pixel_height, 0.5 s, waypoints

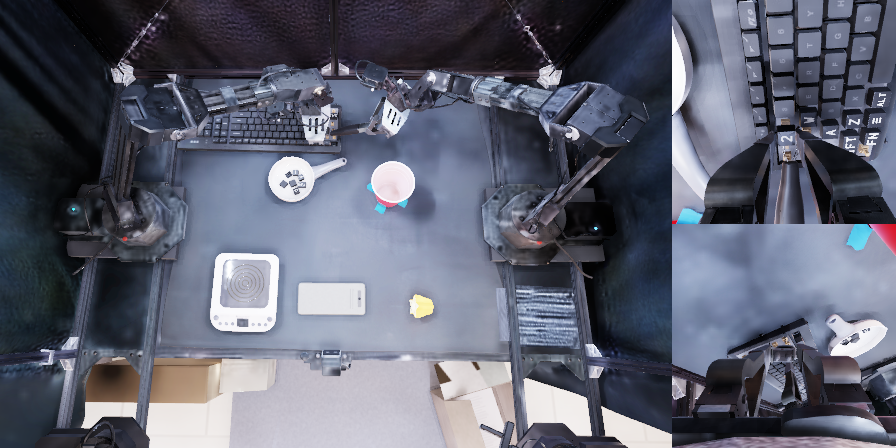R 78 910 482, -57 82 -3, -34 -27 -90, 23. L -50 961 492, -2 100 0, 2 0 100, 14. Camera 1004, -1 97 25, 100 1 0

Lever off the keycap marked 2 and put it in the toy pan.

R370126094500500500477 L320128067502500496486
